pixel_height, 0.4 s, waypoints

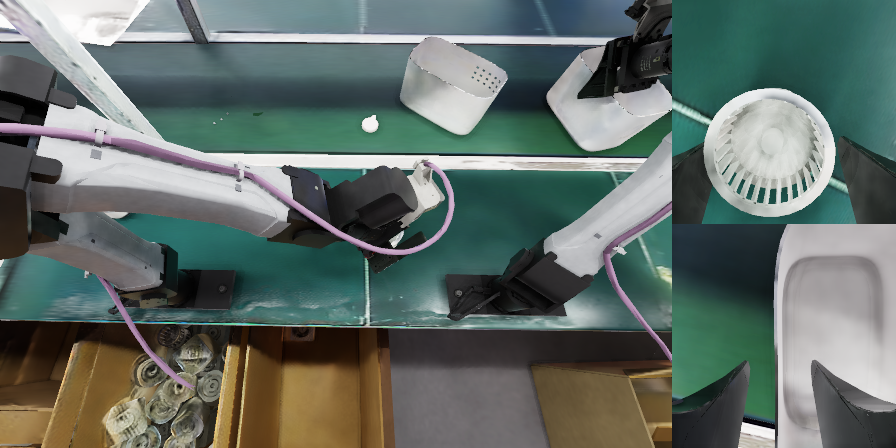R 565 462 512, -15 75 64, 97 0 23, 46. L 84 503 189, 60 75 28, 43 0 -90, 87. Camera 567, -1 92 39, 100 1 0

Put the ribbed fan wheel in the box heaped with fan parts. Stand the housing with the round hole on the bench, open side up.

R593090105500500500500 L383232059500499501500
